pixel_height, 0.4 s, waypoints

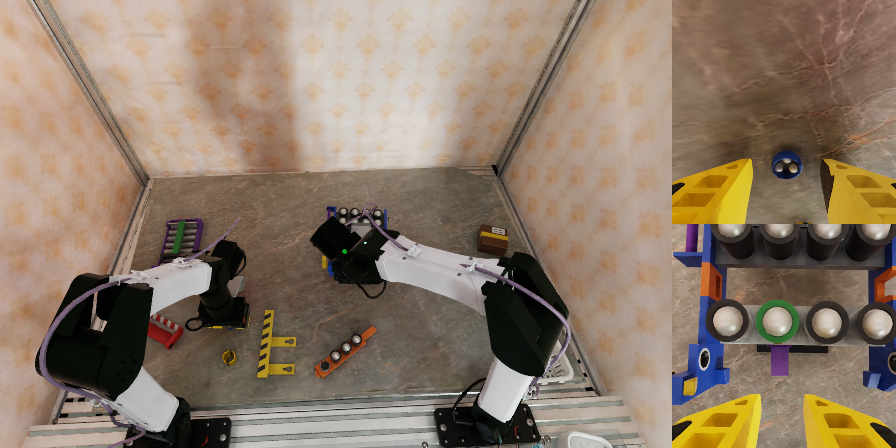R 56 711 437, 3 86 51, 100 -1 -4, 24. L -237 818 346, 0 100 -1, 100 0 -2, 41. Camera 833, 1 78 62, 100 -2 0

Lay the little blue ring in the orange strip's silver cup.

R355268123500500500499 L229321031500500500459
